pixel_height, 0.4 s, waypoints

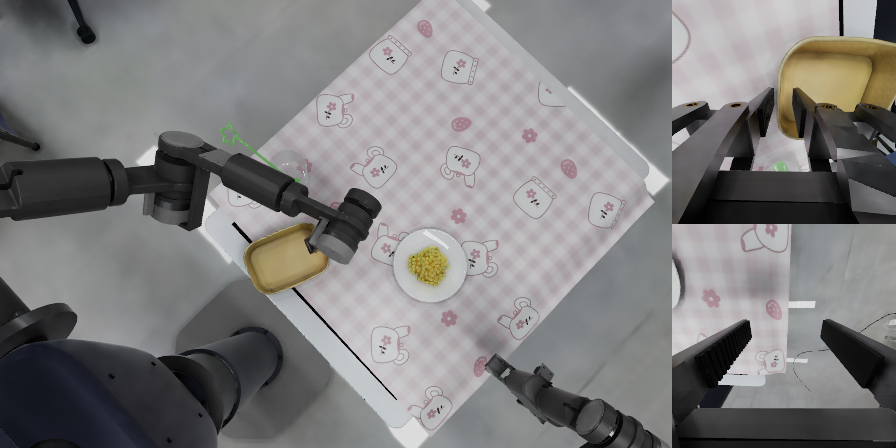R 326 1062 -148, -4 100 1, 71 3 -71, 75. L -28 1108 125, -21 98 -7, -89 -22 -39, 22. Camera 1153, 0 99 15, 100 0 0

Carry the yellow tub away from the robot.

R505382093500500500500 L321244042500501500479
